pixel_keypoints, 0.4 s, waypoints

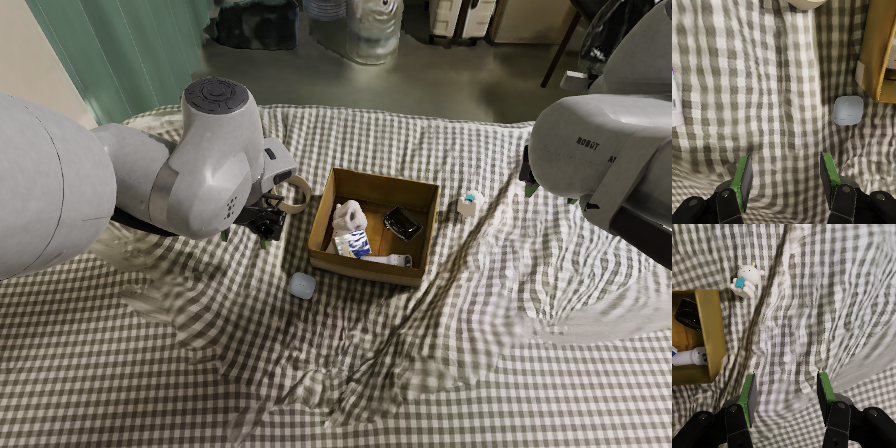R 333 -50 700, 5 37 93, 97 19 -13, 58. L -157 24 789, -8 48 88, 98 21 -2, 63. Camera 834, 0 -55 -83

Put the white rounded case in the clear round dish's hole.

R749392500689446499737458500 L477545488490585500448563493
